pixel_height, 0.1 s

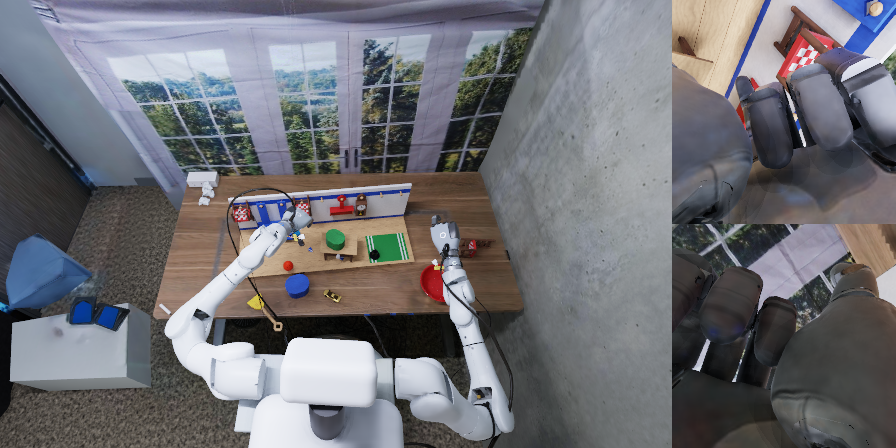R 388 1118 728, 38 58 72, 7 76 -65, 42, tips -59 -132 244, -56 -183 245, -21 -128 155, -1 -126 152, 16 -134 143. L -124 1181 734, -20 97 14, 24 -9 97, 66, tips -81 135 218, -80 212 216, -33 154 119, -11 157 116, 4 170 108. Camera 1381, 0 83 55, 100 0 0

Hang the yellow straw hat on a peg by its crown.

R441227263500500500502t500500500i500501500r500500500 L295238193497493497502t500500500i500500500
